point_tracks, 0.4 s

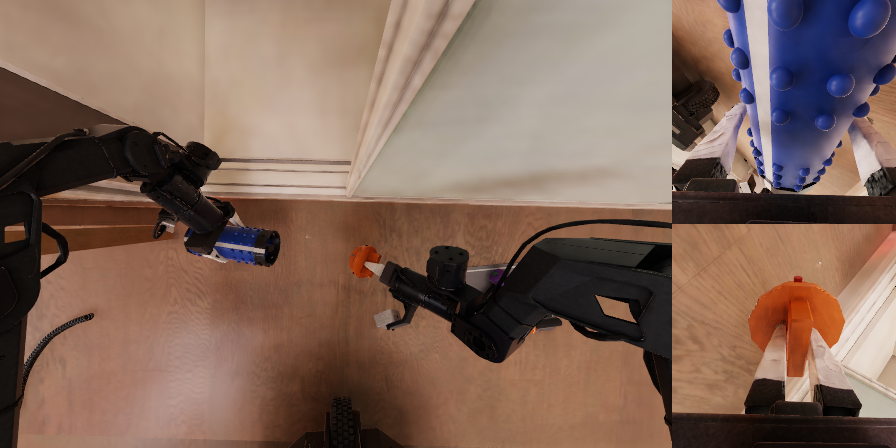R 87 102 486, -64 -22 74, -62 -42 -66, 15. L -238 40 466, 17 55 81, 16 -83 53, 77. Camera 605, 0 3 -100
0: (418.9, 288.8, 0.397)
1: (375.6, 268.1, 0.497)
2: (368.3, 263.9, 0.474)
10: (194.6, 209.7, 0.369)
11: (241.8, 224.0, 0.492)
12: (223.7, 260.9, 0.440)

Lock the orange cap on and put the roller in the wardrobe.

0: (402.4, 281.8, 0.402)
1: (355.0, 262.1, 0.481)
2: (351.2, 260.7, 0.465)
10: (194.5, 209.7, 0.368)
11: (238.2, 230.9, 0.481)
12: (227.7, 252.5, 0.451)
